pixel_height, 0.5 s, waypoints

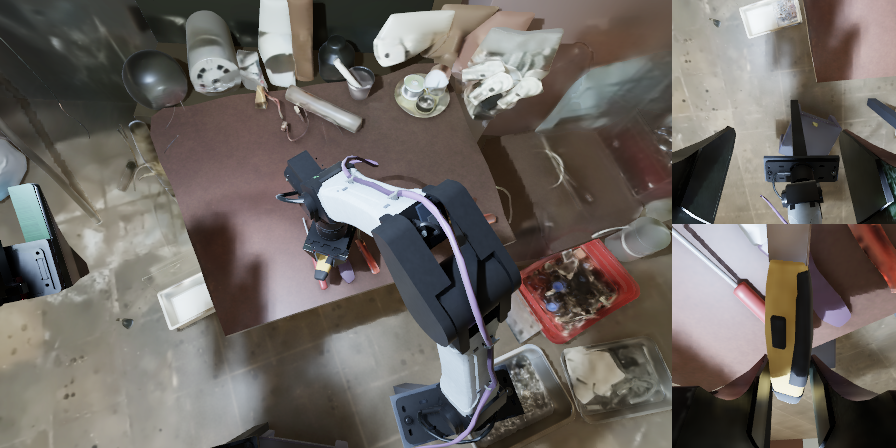R -18 728 225, 1 100 3, 95 0 -31, 32. L -326 394 103, -9 88 47, 98 -1 21, 87. Camera 800, 0 93 38, 100 0 0

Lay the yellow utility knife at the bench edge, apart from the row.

R241283064508442509468 L035274406500500500501
